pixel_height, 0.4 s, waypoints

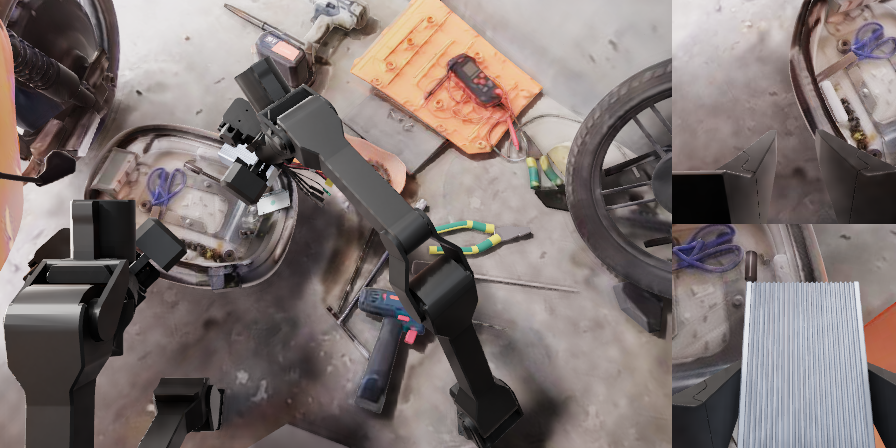R -143 700 377, -48 84 25, 47 1 88, 60. L -293 599 137, -38 87 33, 66 -1 76, 24. Camera 853, -1 94 34, 100 1 0

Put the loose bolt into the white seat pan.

R199198130501470500460 L118281254500500500501
